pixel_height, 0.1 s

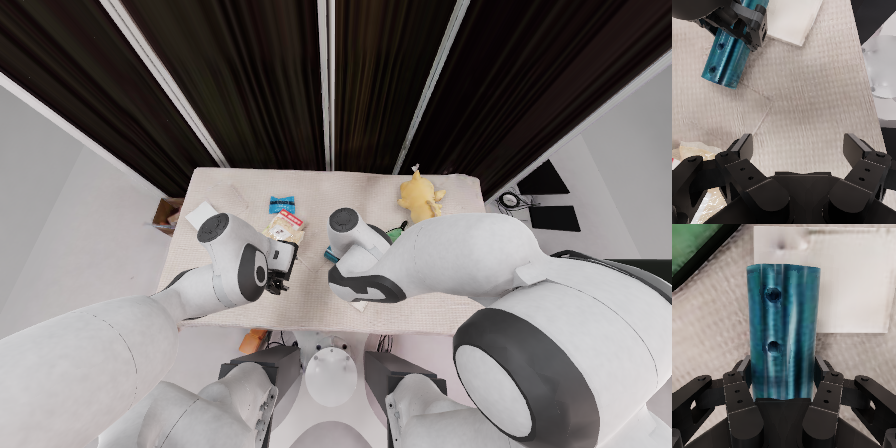R 43 843 212, 7 100 -5, -56 0 -83, 55. L -136 744 153, 29 96 -7, -21 0 -98, 85. Camera 873, 0 92 39, 100 0 0

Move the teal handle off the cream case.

R342255043501499503460 L290273130
